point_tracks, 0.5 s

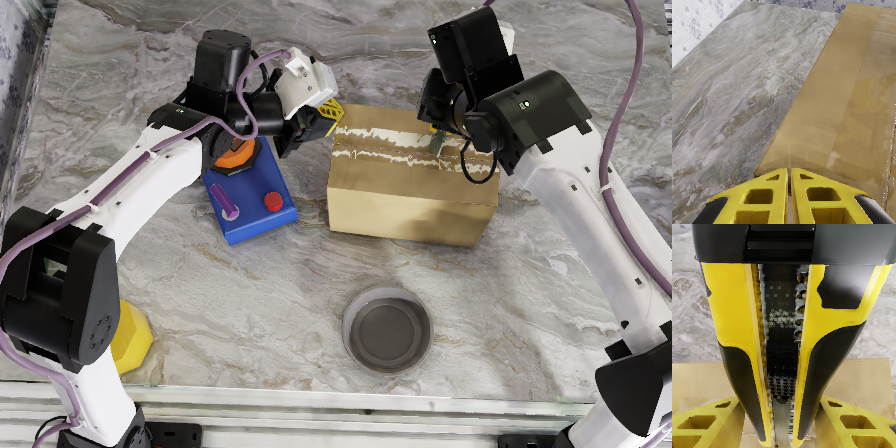R 145 -154 785, -3 -27 96, 97 21 9, 35. L -2 -153 869, 86 -10 50, 30 89 -34, 0. Camera 935, -2 -35 -94
0: (475.7, 110.1, 0.670)
1: (430.9, 95.9, 0.783)
2: (472.7, 106.0, 0.788)
10: (254.0, 114.6, 0.809)
11: (336.7, 119.4, 0.865)
12: (332.4, 107.3, 0.872)

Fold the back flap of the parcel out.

0: (444.7, 111.7, 0.651)
1: (416.6, 78.7, 0.755)
2: (432.1, 83.3, 0.759)
10: (197.6, 125.9, 0.810)
11: (289.7, 118.6, 0.837)
12: (286.1, 105.4, 0.842)
